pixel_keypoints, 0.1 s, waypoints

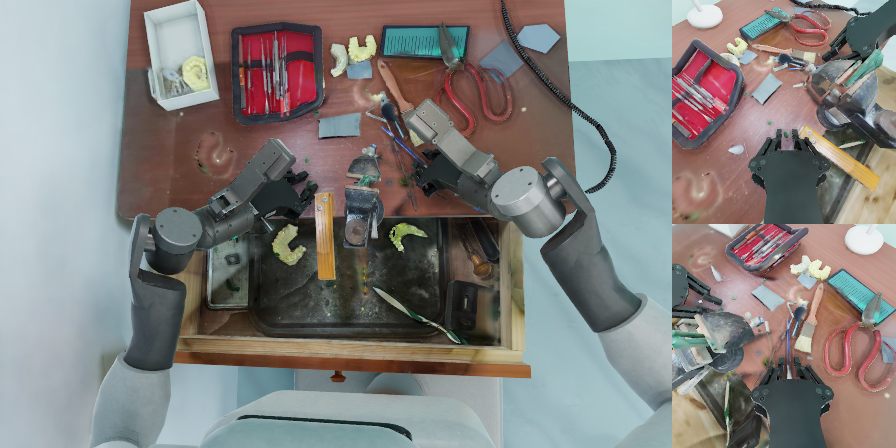R 137 -98 951, -36 -30 88, 68 -74 3, 19. L -46 -65 974, 64 -34 68, 62 75 -21, 19. Camera 952, -14 -16 -98

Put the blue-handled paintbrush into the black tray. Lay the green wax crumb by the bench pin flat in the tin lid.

R628434505579419505593395504 L417476505479451505466428504
